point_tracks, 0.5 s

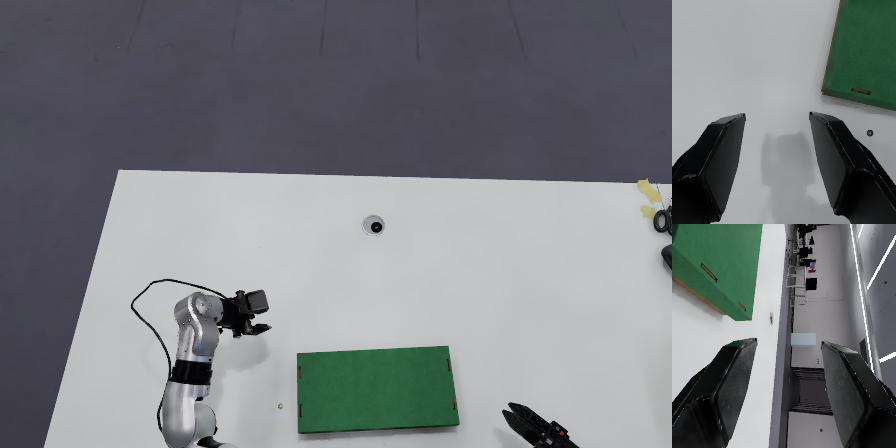R 321 343 929, -73 -54 42, -2 -59 -81, 41. L -142 184 1009, 55 21 80, 28 86 -42, 41. Camera 1137, -2 -45 -89
0: (572.0, 459.2, 0.879)
1: (507.1, 416.1, 0.954)
2: (515.5, 406.4, 0.905)
10: (219.8, 312.2, 0.913)
11: (267.8, 331.4, 0.996)
12: (261.0, 302.4, 1.022)

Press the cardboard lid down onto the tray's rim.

0: (571.9, 459.3, 0.880)
1: (507.1, 416.1, 0.954)
2: (515.4, 406.5, 0.905)
10: (216.5, 312.4, 0.913)
11: (265.4, 331.6, 0.996)
12: (258.1, 302.1, 1.023)
